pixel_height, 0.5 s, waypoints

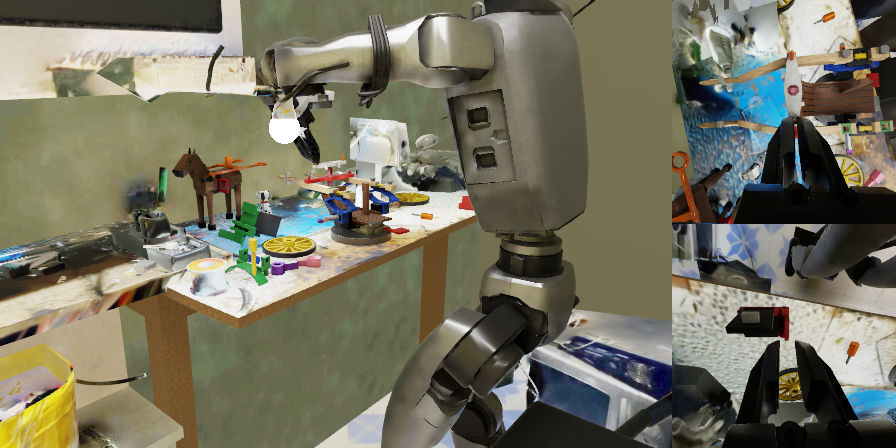R 276 237 1102, -3 100 -3, -52 -4 -85, 14. L -39 171 977, 43 85 28, 56 -1 -83, 4. Camera 302, 0 29 96, 100 0 0

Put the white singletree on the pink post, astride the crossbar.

R471180064500500500501 L315164120499500501496
